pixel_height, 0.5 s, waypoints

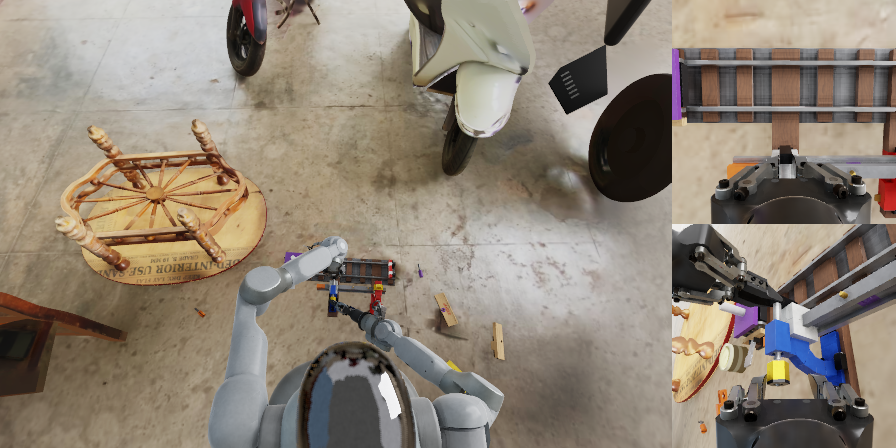R -21 1427 386, -66 53 53, 61 79 -5, 47. L -22 1414 488, -2 100 -1, 100 1 -4, 14. Camera 1541, -1 88 47, 100 1 0

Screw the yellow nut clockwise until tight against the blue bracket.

R333302123499500457501 L334278126500500500486
